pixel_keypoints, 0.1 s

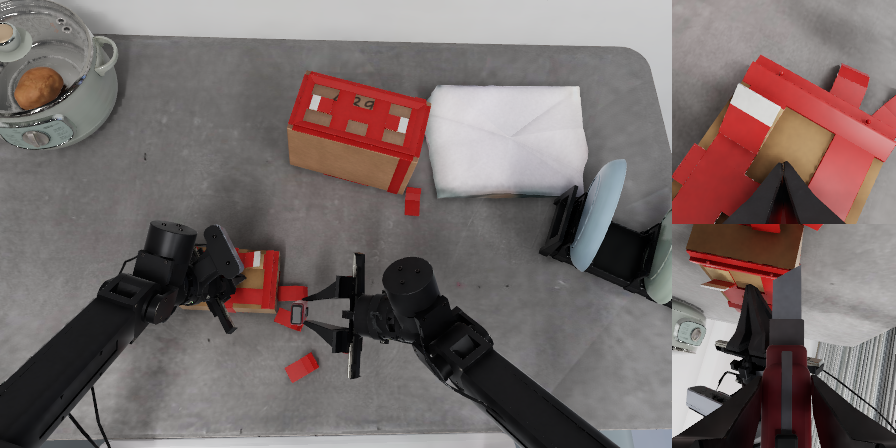R -40 126 729, -88 1 48, -5 99 -12, 28. L -161 92 832, 46 3 89, 49 83 -28, 0. Camera 880, 5 -32 -95

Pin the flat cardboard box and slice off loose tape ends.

R552636492477615491476637495 L349603515398605518393591518
